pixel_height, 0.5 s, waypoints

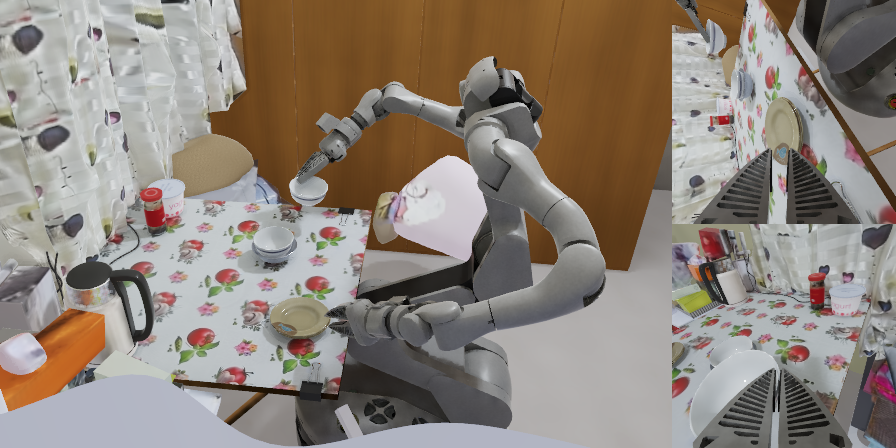R -110 1108 1871, -70 52 -48, -44 21 87, 5. L -9 1151 1270, -57 54 62, 36 84 -40, 20. Camera 1251, 0 56 83, 100 0 0

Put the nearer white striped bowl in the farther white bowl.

R263208138495480492495 L332320100500500500501
